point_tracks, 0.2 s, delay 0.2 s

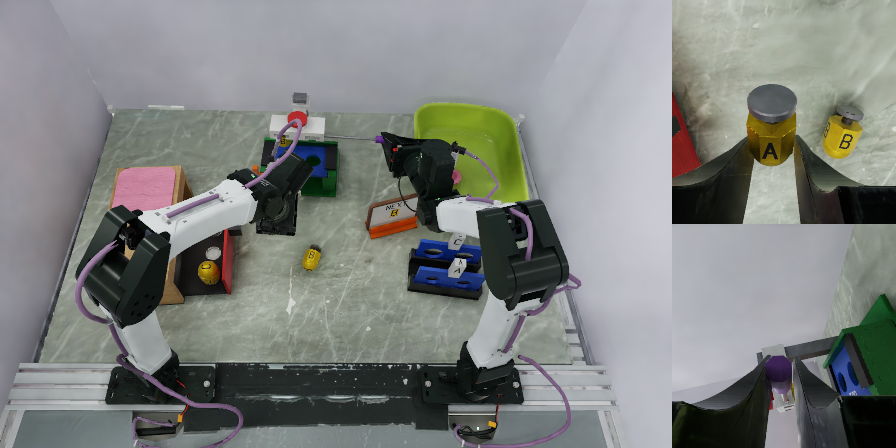R 117 -191 1009, -21 -72 66, -5 69 73, 16. L -124 12 985, -1 7 100, 100 7 0, 30. Camera 946, 4 -51 -86
0: (404.7, 173.1, 0.930)
1: (389.1, 132.1, 0.996)
2: (387.0, 145.3, 1.023)
10: (272.3, 225.9, 0.865)
11: (291.0, 230.2, 0.985)
12: (268.0, 228.5, 0.984)

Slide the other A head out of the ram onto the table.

0: (404.7, 173.1, 0.930)
1: (388.9, 133.4, 0.999)
2: (387.2, 144.1, 1.020)
10: (273.8, 219.5, 0.899)
11: (283.2, 241.1, 1.009)
12: (274.3, 240.4, 1.009)
